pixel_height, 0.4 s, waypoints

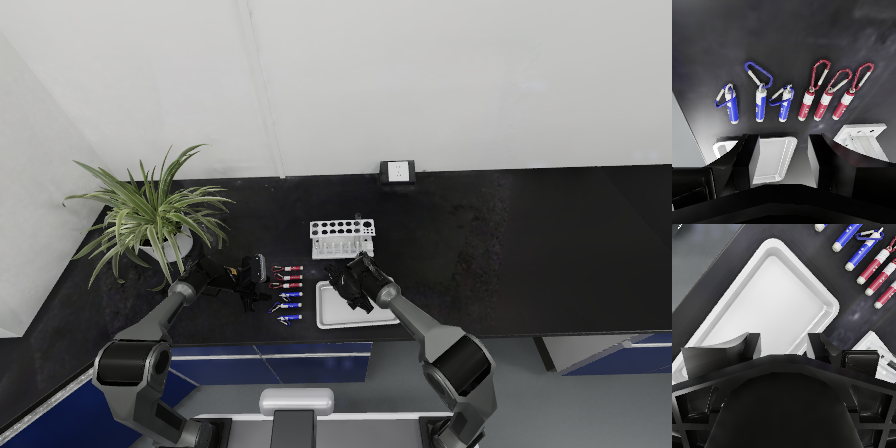R -1 784 387, -18 96 24, -68 -29 67, 42. L -234 809 421, 50 83 23, -19 -16 97, 42. Camera 921, -2 77 63, 100 3 0

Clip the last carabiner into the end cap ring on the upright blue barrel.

R344294137500500500501 L262288114500496500501
